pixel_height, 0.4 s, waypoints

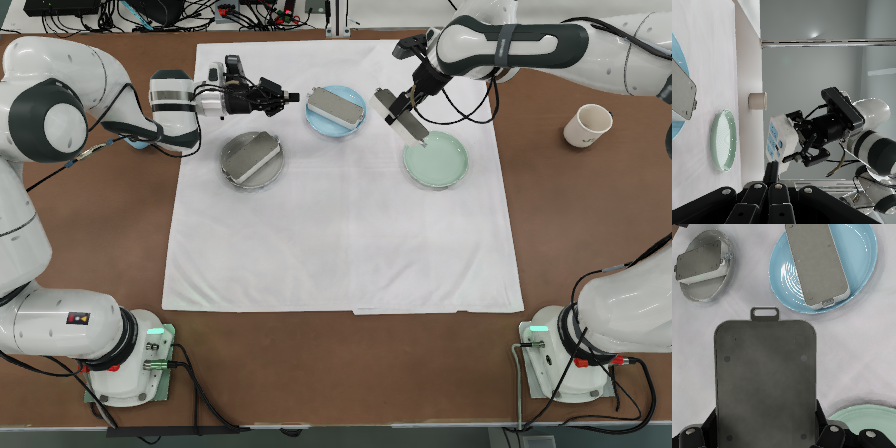R 143 852 615, -47 87 -16, 60 46 65, 71. L -114 841 670, 100 1 3, 1 -100 0, 1. Camera 1033, -1 93 36, 100 1 0

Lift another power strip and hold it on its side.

R365107189482517533460 L295098193500500500499
